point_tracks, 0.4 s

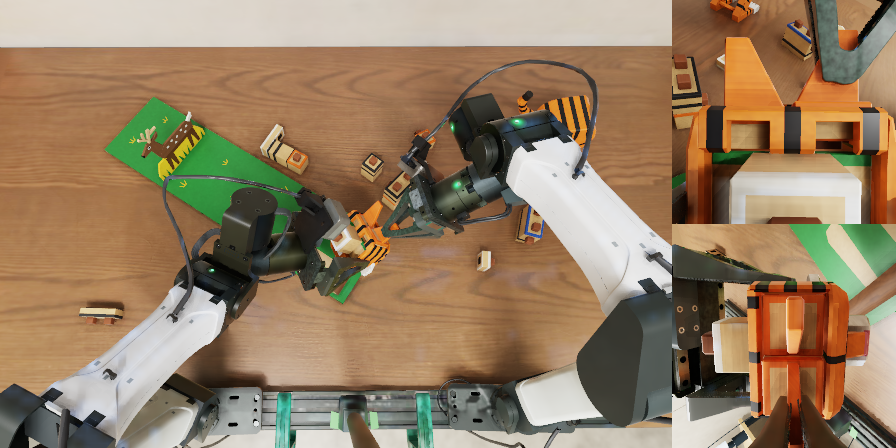R 80 10 619, -74 43 51, 63 21 74, 5. L 23 32 650, 87 -9 48, 38 73 -56, 78. Camera 784, 0 -33 -95
0: (463.0, 192.9, 0.558)
1: (385.6, 229.1, 0.610)
2: (394.8, 232.6, 0.629)
10: (278.5, 253.9, 0.593)
11: (364.1, 269.4, 0.623)
12: (338.8, 221.5, 0.678)

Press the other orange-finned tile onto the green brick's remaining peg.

0: (464.6, 190.5, 0.559)
1: (388.7, 227.1, 0.615)
2: (396.1, 229.7, 0.630)
10: (279.5, 247.1, 0.587)
11: (360.0, 250.9, 0.630)
12: (344.4, 223.0, 0.661)
